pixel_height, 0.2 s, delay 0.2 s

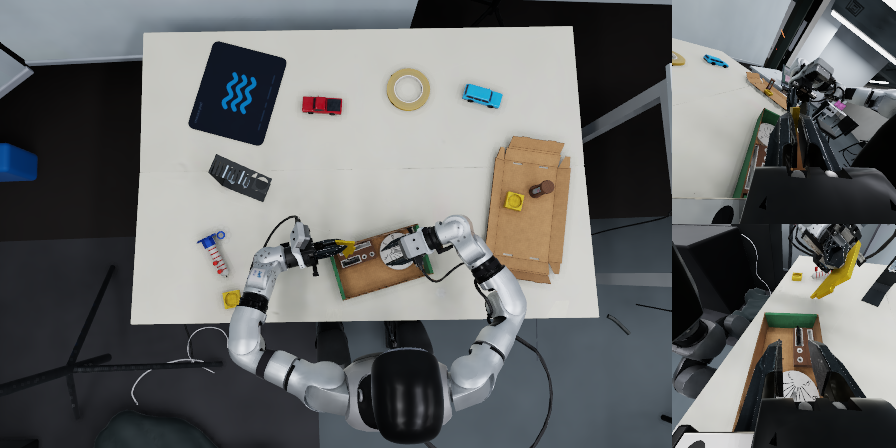R 120 1091 43, -82 47 -33, -37 2 93, 28. L 12 1056 67, 97 -3 22, 17 -55 -82, 6. Camera 1222, 0 99 11, 100 0 0

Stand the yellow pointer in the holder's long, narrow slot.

R383250149468518517501 L342245165500500500494
